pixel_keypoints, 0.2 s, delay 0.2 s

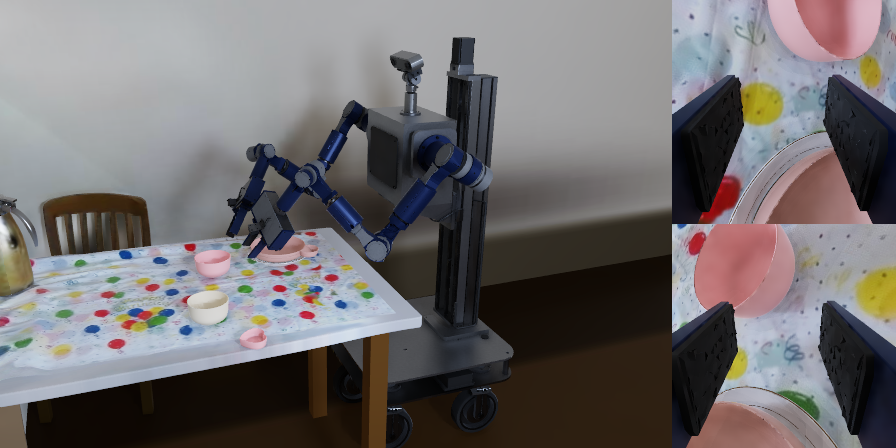R -326 23 2069, -33 87 -36, -38 23 89, 40. L -253 73 1936, -55 65 53, -40 -76 51, 39. Base. Camera 825, 0 -94 -34

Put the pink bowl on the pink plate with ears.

R395469480381518485379523482 L406505482385531486390558481 B500500500
